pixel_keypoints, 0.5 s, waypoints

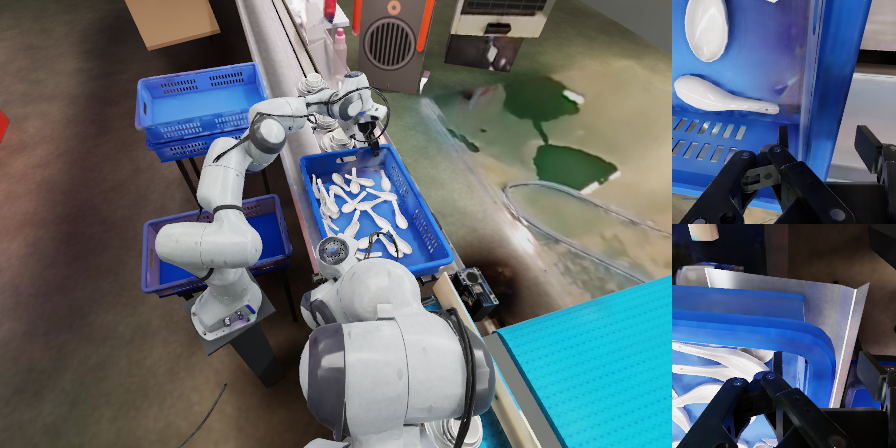R 1 170 1066, 3 33 94, -96 28 -7, 64. L 159 -312 1447, 29 64 72, -29 -66 70, 59. Camera 1051, 0 -59 -81

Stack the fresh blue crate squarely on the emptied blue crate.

R499569503507578501493583504 L532358506537390497540397516
